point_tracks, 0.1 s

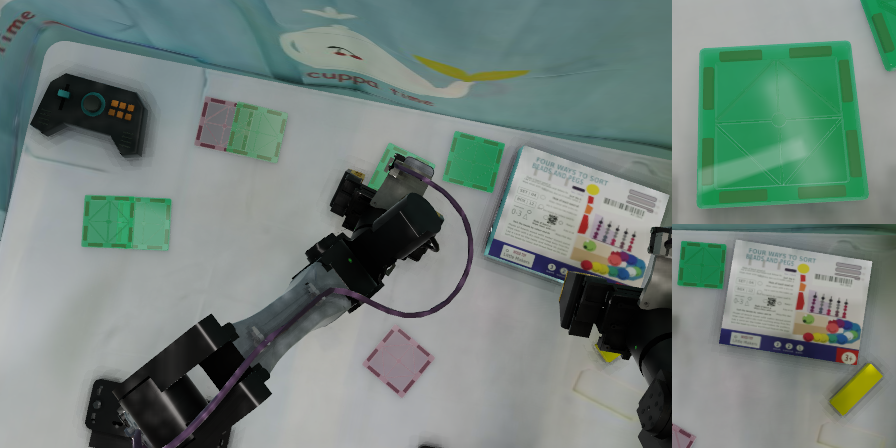R 304 69 783, 9 -38 92, 99 17 -2, 93. L 80 -39 1072, 26 -48 84, 89 45 -2, 92. Camera 1087, 1 -9 -100
0: (668.5, 353.3, 0.672)
1: (577.1, 281.5, 0.784)
2: (686.6, 300.1, 0.782)
10: (374.6, 239.1, 0.972)
11: (428.8, 214.5, 1.071)
12: (357.4, 178.6, 1.073)

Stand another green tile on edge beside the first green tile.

0: (668.5, 353.3, 0.672)
1: (577.1, 281.5, 0.784)
2: (686.6, 300.2, 0.781)
10: (375.8, 234.3, 0.975)
11: (431.1, 209.4, 1.073)
12: (359.1, 173.8, 1.076)
